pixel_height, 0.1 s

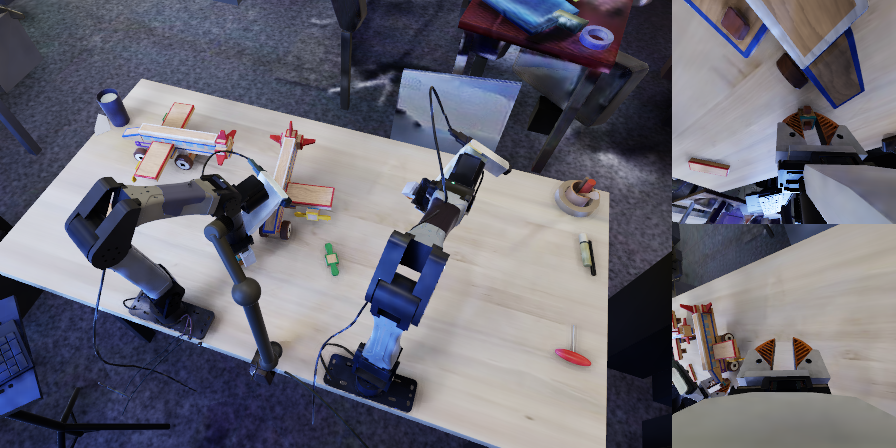R 205 902 636, -18 78 60, 85 43 -30, 35. L -242 1011 545, -1 100 1, 59 1 -81, 31. Camera 1037, 0 85 53, 100 0 0

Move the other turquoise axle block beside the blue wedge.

R418201135500500500501 L243255028499500498469
